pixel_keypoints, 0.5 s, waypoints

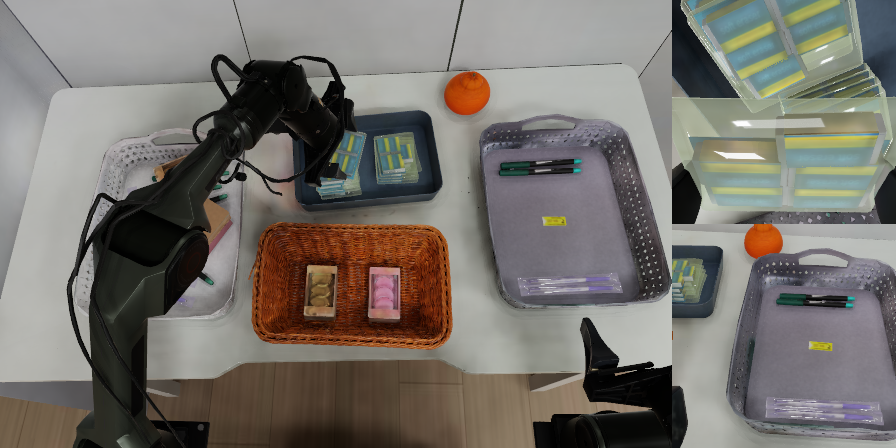R 332 112 568, -1 -61 79, 99 -9 -6, 100. L 11 -120 847, 40 25 88, 23 -96 16, 76. Camera 864, -6 -40 -92

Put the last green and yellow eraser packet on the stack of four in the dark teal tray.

R858803500 L510333543543337534546407531
